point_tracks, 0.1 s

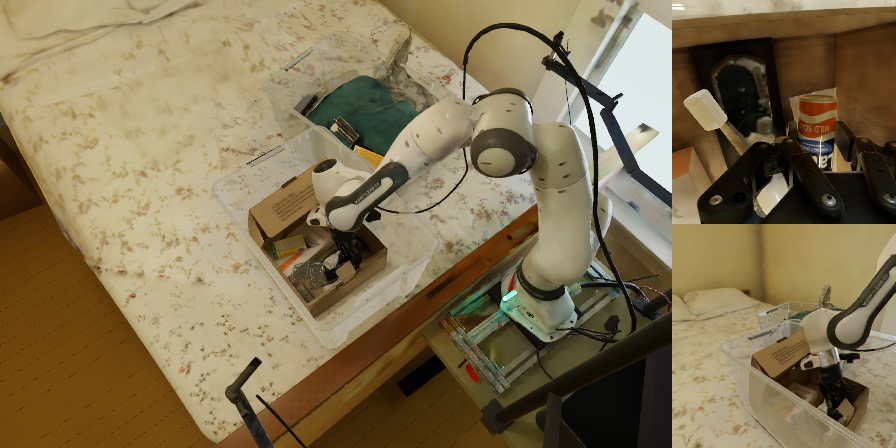R 48 121 1422, 22 79 58, 47 43 -77, 40. Camera 1262, 0 -51 -86
0: (343.5, 233.2, 1.353)
1: (347.1, 259.4, 1.445)
2: (357.2, 269.4, 1.399)

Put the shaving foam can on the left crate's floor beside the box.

0: (343.5, 233.2, 1.353)
1: (350.4, 262.7, 1.430)
2: (353.7, 266.0, 1.414)
